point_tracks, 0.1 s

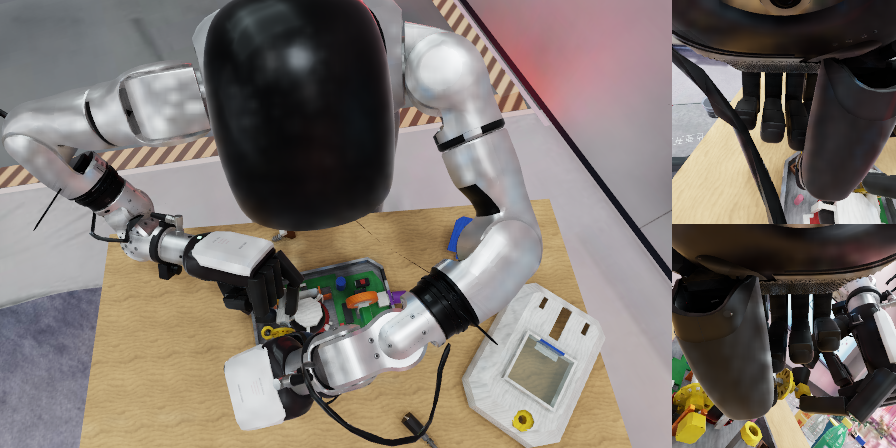R -83 137 623, 41 81 42, 90 -28 -33, 14, tips 5 99 210, -9 157 198, -14 78 131, -32 80 122, -51 87 115. L -76 197 594, 12 -19 97, 95 -27 -17, 14, tips -58 -101 196, -69 -159 185, -50 -79 119, -66 -79 108, -83 -84 96. Camera 895, 0 -40 -92
0: (241.6, 252.5, 0.572)
1: (272.0, 316.2, 0.628)
2: (291.2, 311.5, 0.617)
3: (0.005, 0.099, 0.210)
4: (-0.009, 0.157, 0.198)
5: (-0.014, 0.078, 0.131)
6: (-0.032, 0.080, 0.122)
7: (-0.051, 0.087, 0.115)
10: (258.6, 412.1, 0.478)
11: (294.8, 356.6, 0.591)
12: (273.2, 361.7, 0.597)
13: (-0.058, -0.101, 0.196)
14: (-0.069, -0.159, 0.185)
15: (-0.050, -0.079, 0.119)
16: (-0.066, -0.079, 0.108)
17: (-0.083, -0.084, 0.096)

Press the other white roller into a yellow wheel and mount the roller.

0: (240.9, 257.0, 0.566)
1: (274.6, 321.8, 0.617)
2: (286.0, 319.2, 0.610)
3: (0.005, 0.098, 0.210)
10: (254.7, 400.9, 0.488)
11: (288.9, 347.7, 0.602)
12: (276.5, 350.3, 0.606)
13: (-0.058, -0.100, 0.196)
14: (-0.069, -0.158, 0.185)
